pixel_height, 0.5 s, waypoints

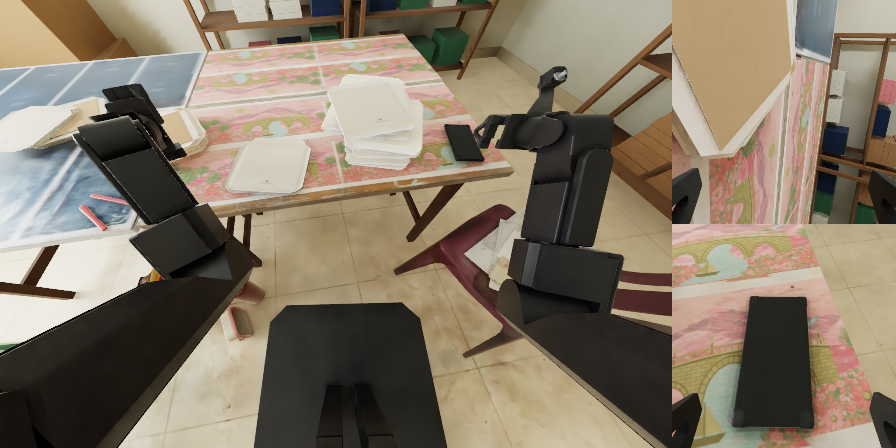R 400 306 426, 3 56 83, 100 0 -4, 99. L -432 276 435, -34 39 86, -14 -92 37, 99. Base. Camera 405, -1 88 48, 100 1 0

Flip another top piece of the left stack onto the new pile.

R498132099500500500501 L139110128498479499501 B500500500
